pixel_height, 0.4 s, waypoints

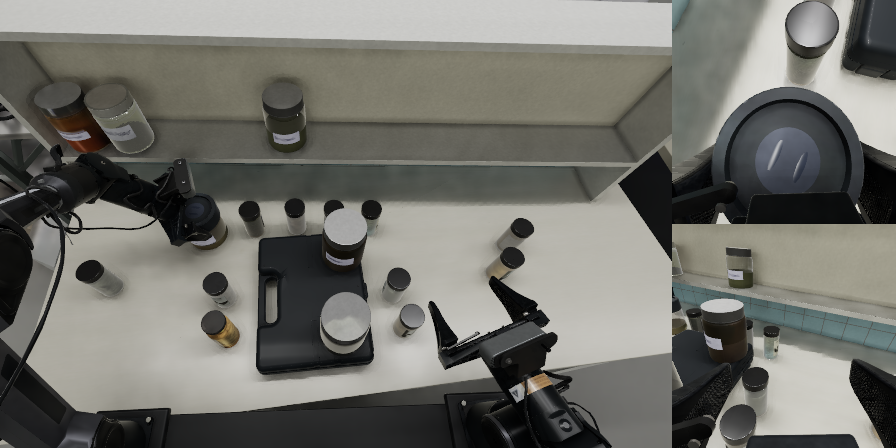R 218 502 170, -32 19 93, 93 -12 35, 100. L -270 619 381, 46 86 20, 37 2 -93, 86. Camera 694, 3 86 52, 100 -3 0

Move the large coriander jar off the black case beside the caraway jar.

R466298193 L201220073497502500459
